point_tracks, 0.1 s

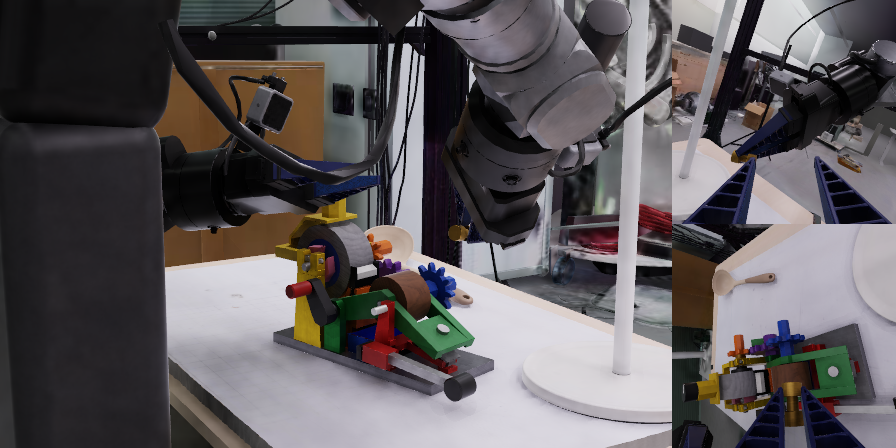R 136 6 986, 0 40 92, 39 85 -37, 15. L 25 -52 998, 87 -12 -48, -50 -20 -84, 47. Camera 385, 0 -98 -21
0: (487.3, 176.8, 0.876)
1: (462.8, 214.7, 0.992)
2: (478.2, 244.5, 0.979)
10: (263.0, 189.4, 1.056)
11: (344.6, 165.2, 0.970)
12: (375.8, 181.2, 1.027)

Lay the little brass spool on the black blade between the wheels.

0: (482.2, 168.5, 0.873)
1: (457.7, 210.7, 0.987)
2: (465.3, 228.1, 0.980)
10: (262.9, 189.5, 1.056)
11: (344.3, 165.1, 0.970)
12: (376.0, 181.5, 1.027)
